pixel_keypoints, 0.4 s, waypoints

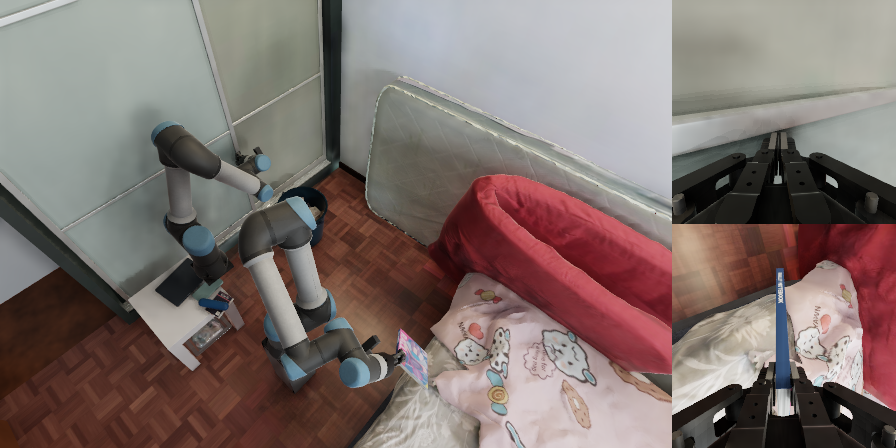R 208 450 1258, 57 17 80, 65 -69 -32, 10. L -498 -311 1952, -59 -12 80, 41 80 43, 1. Camera 1969, 0 -58 -81

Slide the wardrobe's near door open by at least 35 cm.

R548630568557635566560629572 L419403509410405507409403510
